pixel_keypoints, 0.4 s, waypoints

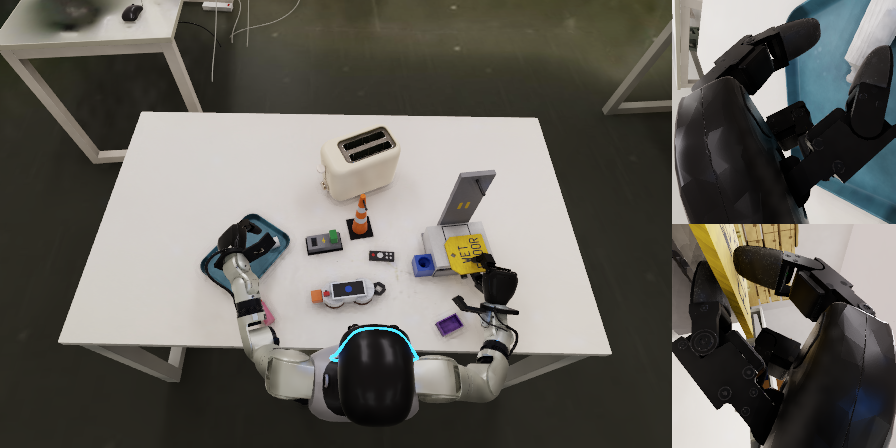R 372 108 1062, -21 -44 87, 6 -90 -44, 13, tips 6 76 128, 4 97 125, -40 45 61. L -210 44 1098, 53 7 84, 36 89 -30, 39, tips -4 -63 132, -5 -107 134, -41 -42 56. Camera 1046, 0 -50 -87

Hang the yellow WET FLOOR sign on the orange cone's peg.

R663599498636564494638554499t500500500i500500500 L393522496429541495422509497t500499500i500500500
